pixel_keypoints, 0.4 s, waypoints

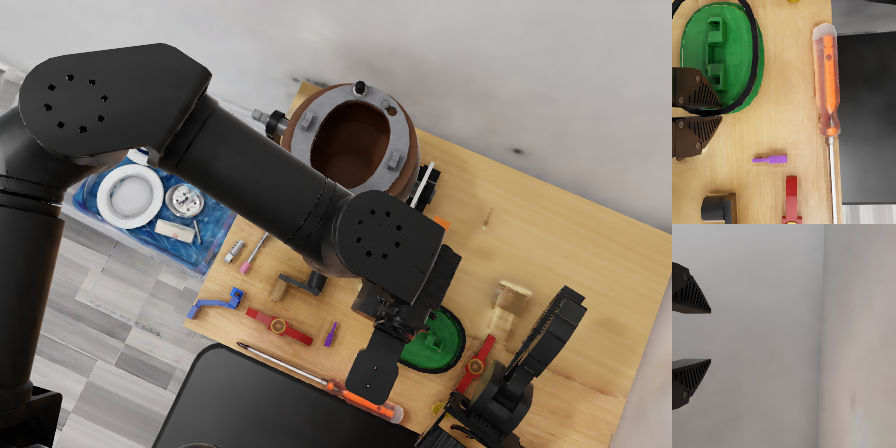R 272 92 681, 46 -83 -32, 35 -15 92, 44. L 65 126 828, 0 23 97, -89 -44 10, 7. Camera 884, 0 -23 -97

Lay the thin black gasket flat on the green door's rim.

R676733499734631495733606502 L559627518540629515553638518
